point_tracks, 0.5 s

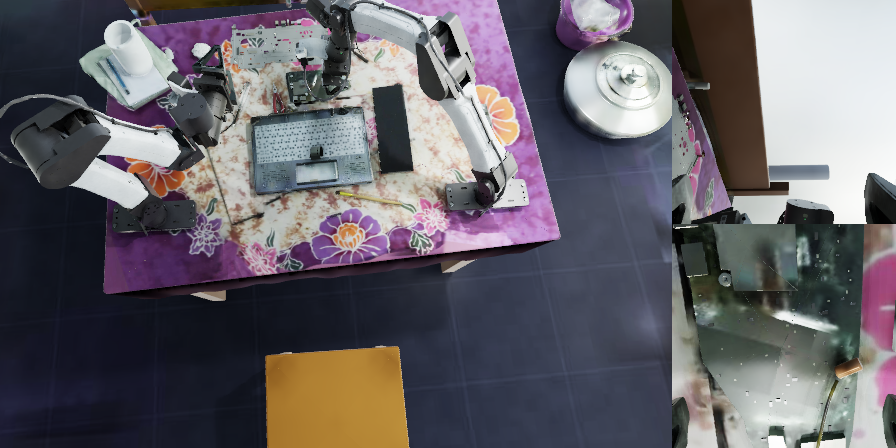R -17 -394 1086, -23 27 94, -3 -96 27, 97. L -258 -360 923, 11 -96 28, 1 -28 -96, 84. Camera 987, 0 -26 -96
0: (340.2, 44.3, 0.974)
1: (330.2, 94.6, 1.071)
2: (328.9, 56.4, 1.102)
10: (211.0, 111.0, 0.890)
11: (215.0, 48.3, 0.874)
12: (226.9, 78.4, 0.973)

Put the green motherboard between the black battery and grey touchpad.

0: (336.9, 43.7, 0.969)
1: (326.3, 94.4, 1.065)
2: (323.7, 55.8, 1.096)
10: (211.1, 111.0, 0.890)
11: (214.9, 48.3, 0.873)
12: (227.0, 78.4, 0.973)
